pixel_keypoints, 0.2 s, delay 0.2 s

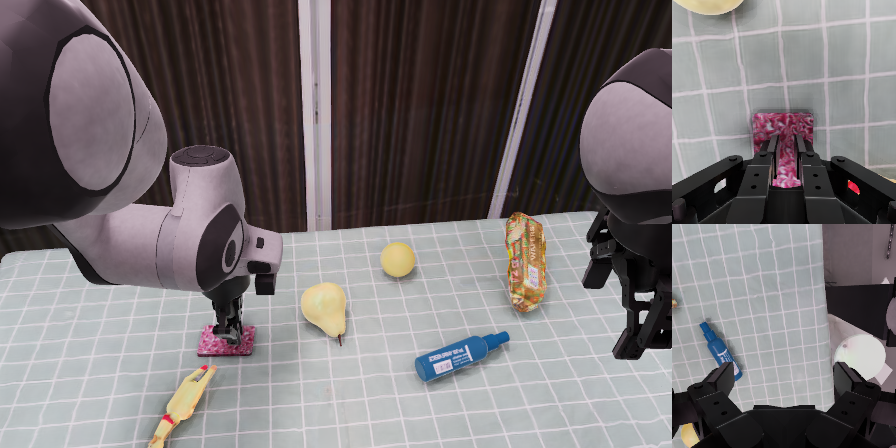R 275 92 545, -2 77 64, -3 64 -77, 85. L -162 170 858, 0 77 64, 0 64 -77, 14. Camera 718, 0 -76 -65

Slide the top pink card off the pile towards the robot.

L390583509399672512401651507
